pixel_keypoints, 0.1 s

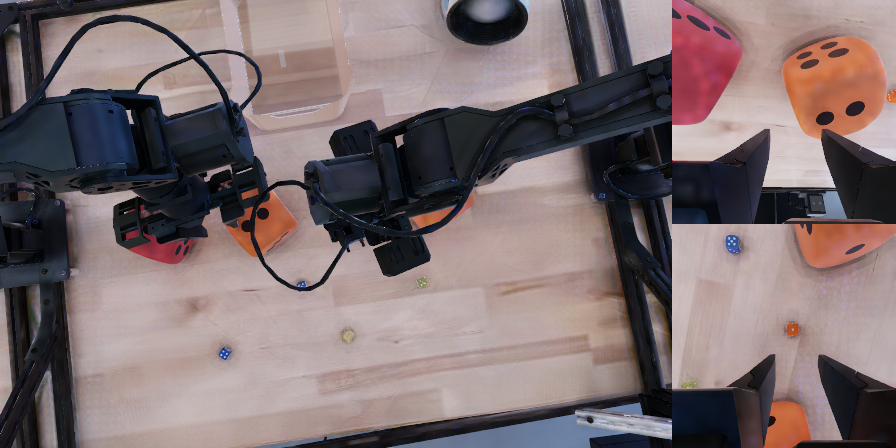R 38 -19 626, -22 18 96, -37 -92 8, 33. L -153 4 593, 19 37 91, 95 -32 -6, 37. Camera 703, -1 -9 -100

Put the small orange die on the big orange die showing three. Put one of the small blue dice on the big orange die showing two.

R540456543523514535506460535 L330547478395567491357577493
